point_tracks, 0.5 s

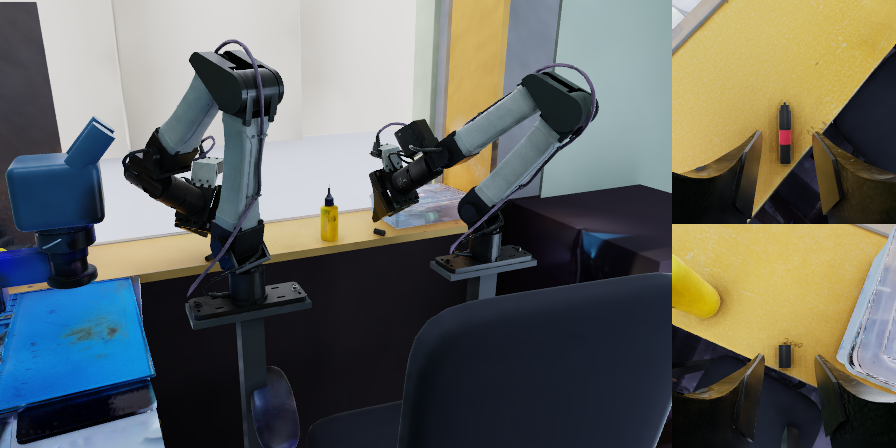R 110 -26 1378, -58 36 73, 70 -24 67, 48. L -260 17 1250, 40 29 87, 89 13 -45, 48. Camera 474, -1 -95 -32
0: (417.6, 192.6, 1.290)
1: (373.4, 216.3, 1.355)
2: (392.1, 209.9, 1.401)
10: (178.3, 214.7, 1.145)
11: (226.6, 234.1, 1.235)
12: (201.3, 229.7, 1.265)

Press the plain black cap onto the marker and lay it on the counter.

0: (415.9, 203.2, 1.295)
1: (371.9, 226.5, 1.360)
2: (390.7, 219.9, 1.405)
10: (178.5, 227.0, 1.150)
11: (226.4, 245.6, 1.240)
12: (201.2, 240.9, 1.270)
